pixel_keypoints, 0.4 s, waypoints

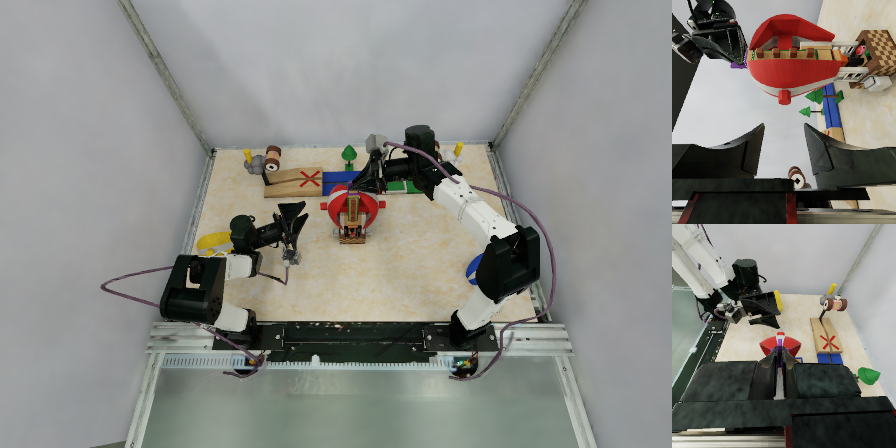R 46 -105 831, -98 11 18, -1 -87 48, 5. L -94 -38 916, 93 -33 14, 4 49 87, 62. Camera 972, -4 -49 -87

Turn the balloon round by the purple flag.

R562439495517447504517438499 L429501500470492504466469496
